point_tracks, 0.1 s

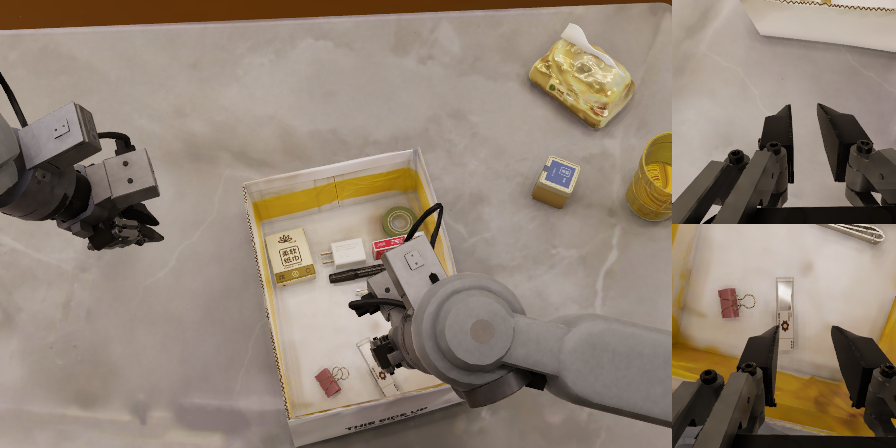R 71 140 972, -13 18 98, 89 -41 19, 36. L -207 7 953, 38 24 89, 34 86 -38, 20. Camera 1064, 0 -40 -92
0: (419.8, 339.0, 0.855)
1: (375.5, 354.5, 0.967)
2: (417.7, 333.6, 0.977)
10: (85.6, 202.2, 0.846)
11: (158.7, 245.1, 0.946)
12: (149.6, 214.7, 0.961)

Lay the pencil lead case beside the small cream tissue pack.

0: (410.1, 337.0, 0.868)
1: (370.6, 355.7, 0.979)
2: (412.0, 334.8, 0.989)
10: (64.3, 200.5, 0.839)
11: (140.2, 243.0, 0.938)
12: (131.2, 213.2, 0.953)
